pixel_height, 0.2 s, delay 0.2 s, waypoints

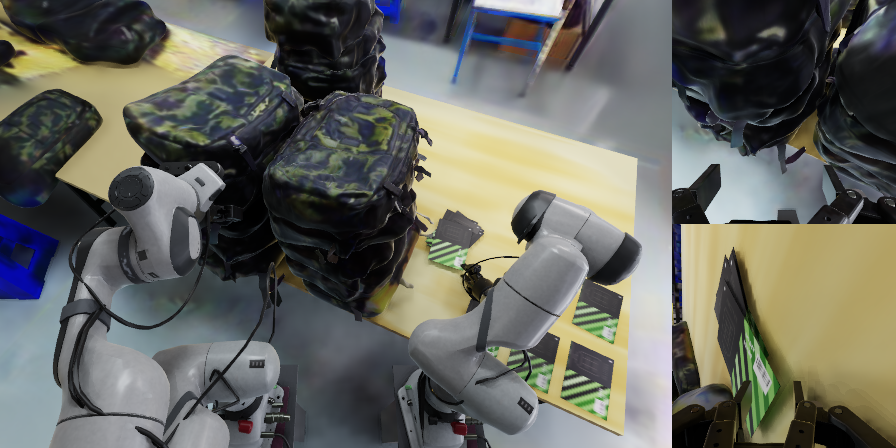R 459 1216 548, -19 59 79, 13 81 -57, 40. L -293 730 473, 3 90 44, 100 -3 -1, 88. Camera 1250, -1 85 53, 100 1 0

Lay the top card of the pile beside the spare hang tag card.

R464271029502499500501 L218218520500500500501
